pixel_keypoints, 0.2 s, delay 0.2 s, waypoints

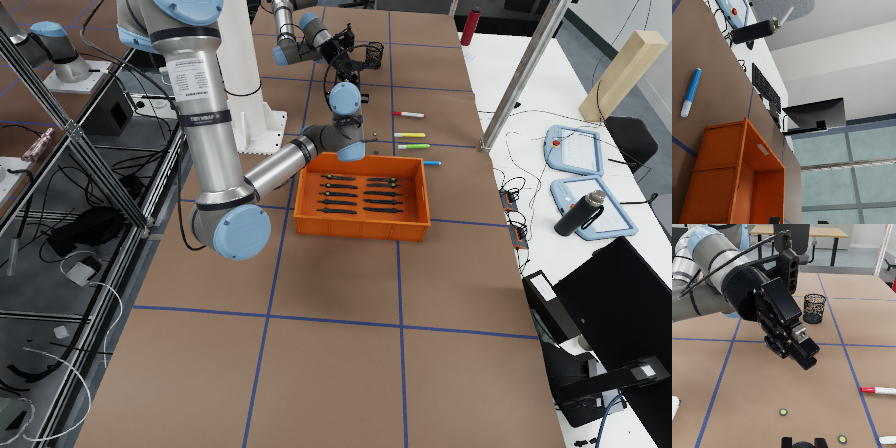R 38 -414 1121, 5 -36 93, 100 6 -3, 20. L 65 -519 1239, 55 80 -22, 1 -27 -96, 30. Camera 1009, 3 -56 -83

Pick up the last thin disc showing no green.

R500346485497374490503374491 L506285510523325543523328550
